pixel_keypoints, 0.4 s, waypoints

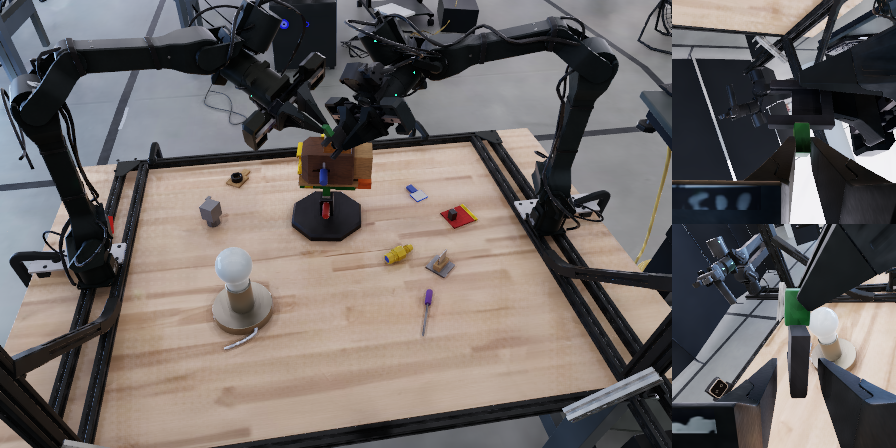R 11 -134 785, -62 74 -28, -60 -21 77, 25. L -25 -161 760, 79 59 -14, 60 -74 29, 9. Camera 726, 0 -73 -69

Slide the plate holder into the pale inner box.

R550310502518382499500378504 L428291497488345496481358499
